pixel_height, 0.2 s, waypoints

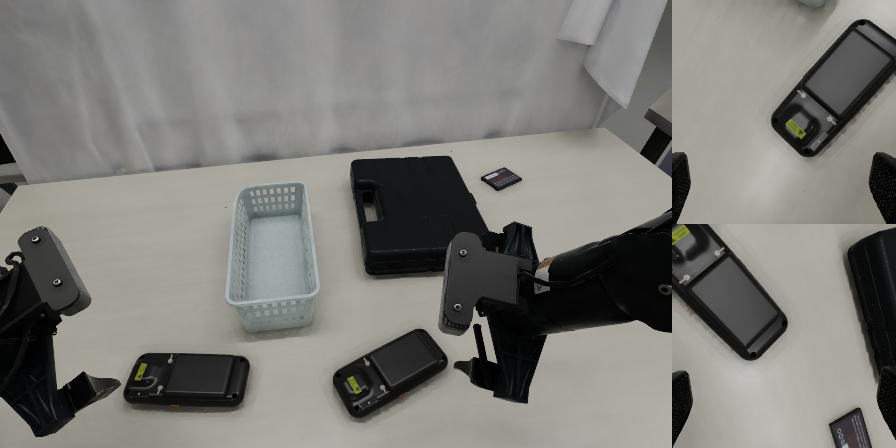R 148 367 243, -23 88 42, 22 -37 90, 100. L -260 367 208, 15 87 46, 62 28 -73, 100. Camera 516, 0 69 73, 100 0 0

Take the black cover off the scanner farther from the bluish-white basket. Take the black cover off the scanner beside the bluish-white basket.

R453319136490479489500 L111344135488520509500
